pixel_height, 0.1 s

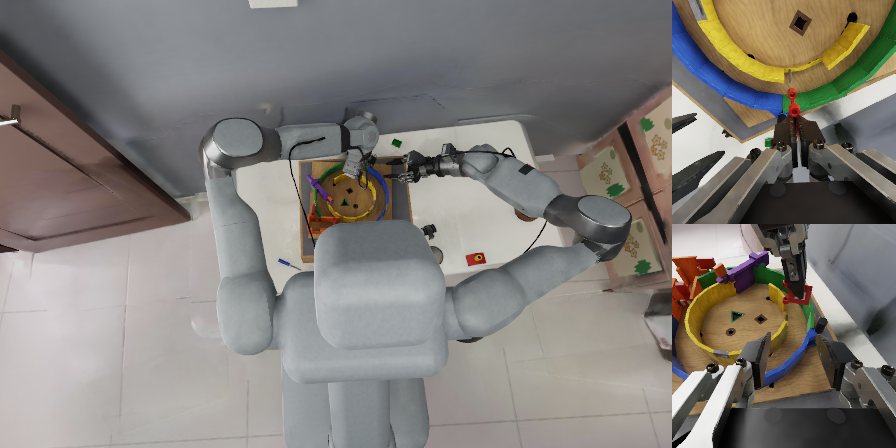R 167 1107 543, -79 58 21, 22 -4 97, 46. L 88 1121 573, 12 96 25, -92 1 40, 2. Camera 1316, 0 95 31, 100 0 0

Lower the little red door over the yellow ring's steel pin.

R389170203499500499501 L363165188500500500498
